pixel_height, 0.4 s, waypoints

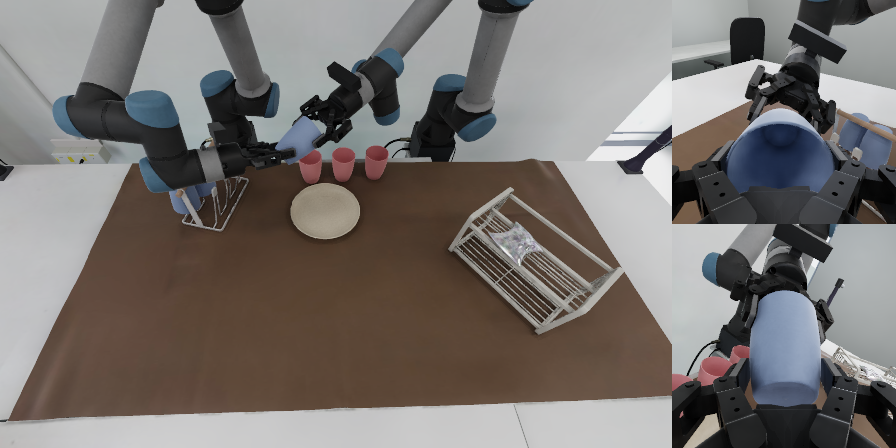R -113 501 562, 88 14 45, 46 -40 -79, 62. L -63 485 597, -73 31 -60, -63 -1 77, 75. Camera 801, 2 82 57, 100 -2 0

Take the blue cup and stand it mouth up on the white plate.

R285150300501500500523 L306135315500500499460
